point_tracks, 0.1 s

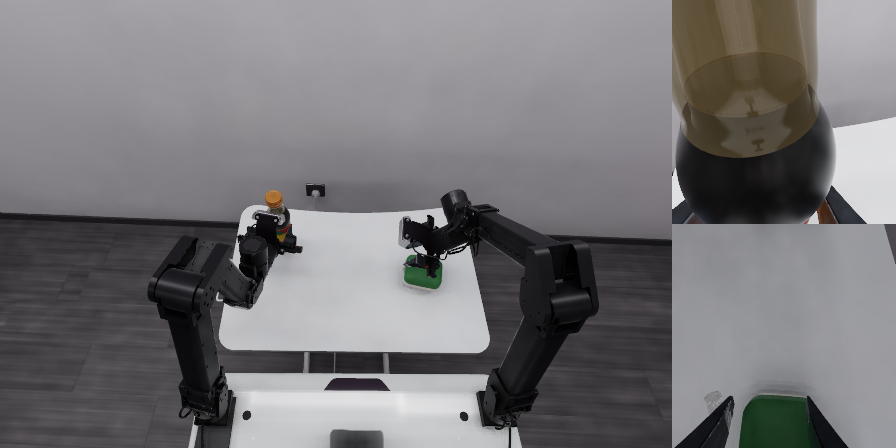R 192 82 938, -58 39 71, 15 -81 56, 50. L -156 5 976, 20 -62 76, 98 19 -10, 61. Camera 955, 1 -55 -84
0: (445.6, 239.0, 0.853)
1: (408.4, 266.9, 0.919)
2: (409.3, 244.1, 0.958)
10: (263.8, 256.1, 0.885)
11: (293.5, 228.6, 0.972)
12: (264.9, 223.1, 0.980)

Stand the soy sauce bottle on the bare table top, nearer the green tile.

0: (445.6, 239.0, 0.853)
1: (408.5, 266.7, 0.919)
2: (409.4, 244.3, 0.958)
10: (263.6, 255.5, 0.884)
11: (290.3, 227.1, 0.971)
12: (267.8, 222.7, 0.977)
